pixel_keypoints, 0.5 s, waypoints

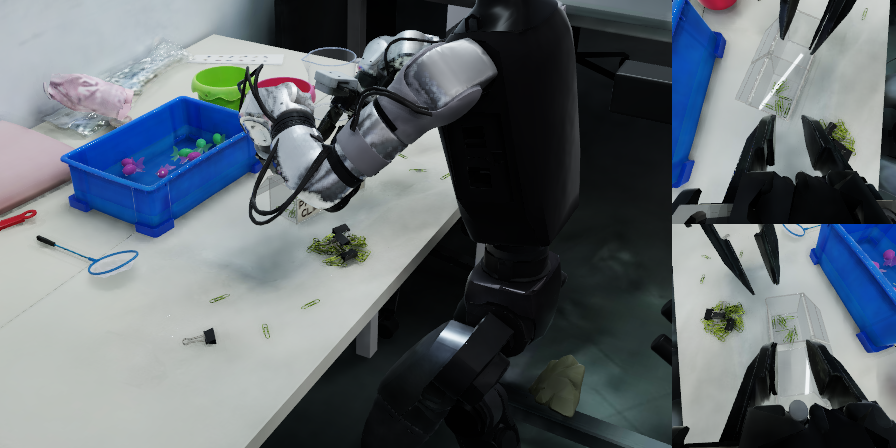R -16 -122 1479, -55 83 -6, -64 -38 67, 33. L -65 -77 1408, 21 41 89, 93 19 -31, 31. Camera 759, 0 -85 -52

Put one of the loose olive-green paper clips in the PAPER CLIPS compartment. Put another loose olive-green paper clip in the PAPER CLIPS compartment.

R599248505567353529555334537 L443408405486497398453478408
